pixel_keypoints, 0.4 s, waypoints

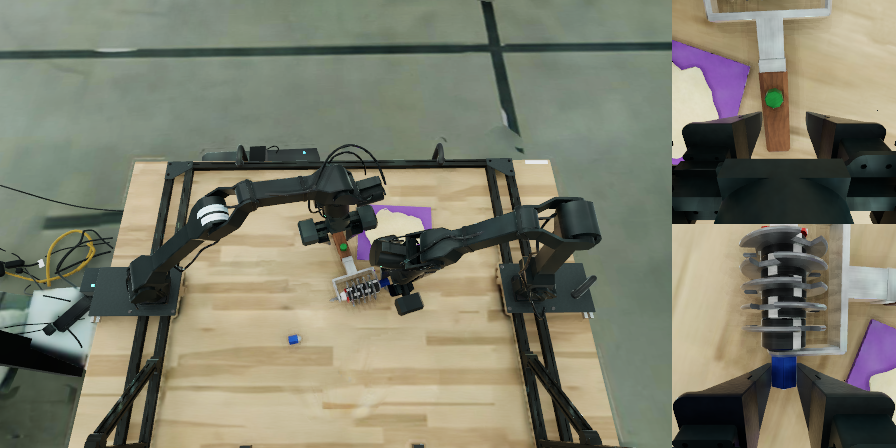R 123 146 1042, -30 40 87, -31 -90 31, 19. L 6 40 1067, 3 53 85, -96 24 -12, 42. Camera 1042, -1 -43 -91

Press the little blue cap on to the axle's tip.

R570565500551593503547581497 L475526467460557474486569463
